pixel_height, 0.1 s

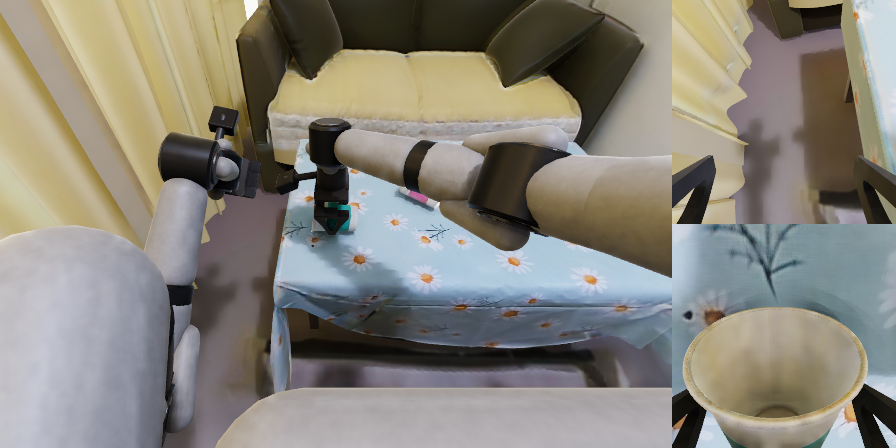R -7 498 516, 0 100 1, 1 -1 100, 89. L -215 401 526, -11 66 74, 98 21 -4, 89. Base. Camera 534, 0 71 70, 100 0 0

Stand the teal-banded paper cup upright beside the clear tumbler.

R332215036500500500500 L227176134500500500501 B500500500
